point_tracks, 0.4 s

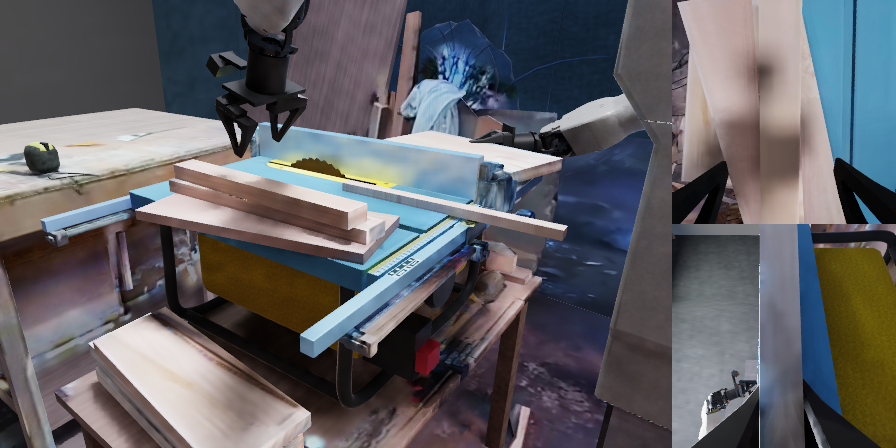R 348 -195 1243, -100 6 -5, 3 93 37, 25. L -119 -126 754, -20 77 61, 62 -38 69, 80. Camera 617, 0 -93 -37
0: (520.2, 144.5, 1.250)
1: (474.4, 138.0, 1.235)
2: (473.2, 155.5, 1.251)
10: (267.9, 66.1, 0.680)
11: (281.3, 133.1, 0.788)
12: (233.8, 150.5, 0.719)

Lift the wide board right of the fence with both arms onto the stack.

0: (521.7, 143.2, 1.260)
1: (479.4, 143.4, 1.231)
2: (478.8, 151.3, 1.239)
10: (267.9, 66.0, 0.680)
11: (281.6, 133.0, 0.788)
12: (233.5, 150.6, 0.719)
